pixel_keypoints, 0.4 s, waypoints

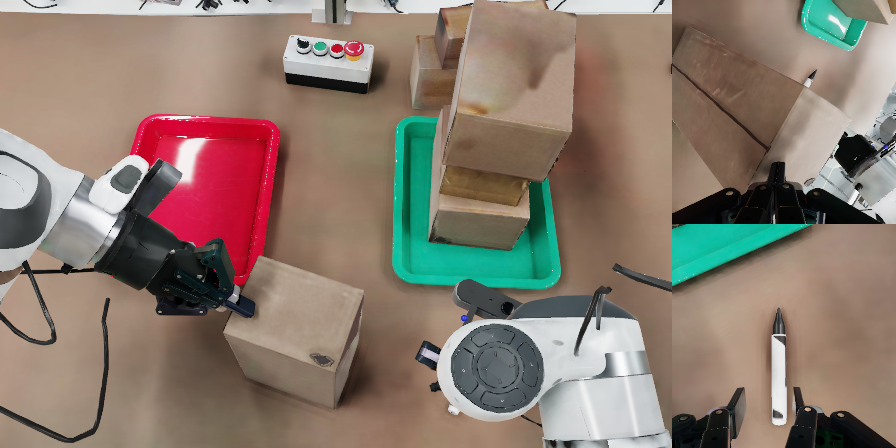R 177 209 782, 14 27 95, 88 41 -25, 41. L -111 98 676, 75 50 43, 66 -58 -48, 0. Camera 860, 0 -49 -87

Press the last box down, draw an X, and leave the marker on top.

R642733502616714502654743505 L318554504413616504401632507
